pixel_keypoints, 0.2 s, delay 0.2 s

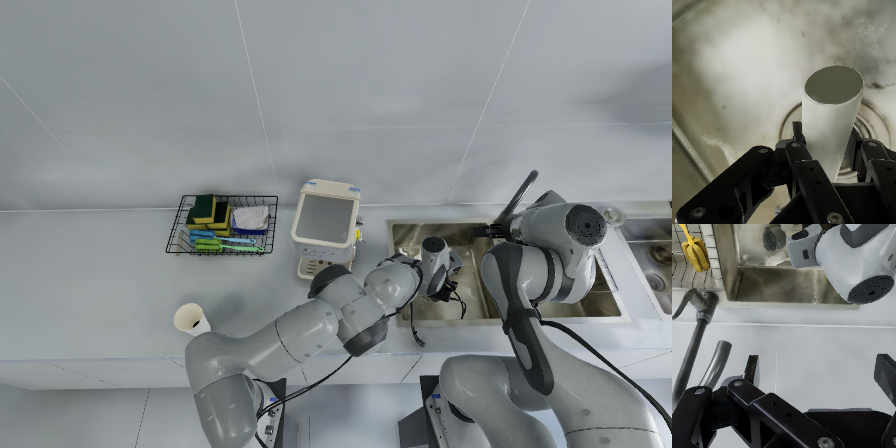R 410 19 935, 0 5 100, -100 4 0, 88. L 393 252 1386, 27 56 78, -86 -22 45, 32. Camera 1194, -1 -54 -84

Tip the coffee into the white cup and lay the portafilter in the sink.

L600583505600598503605601513
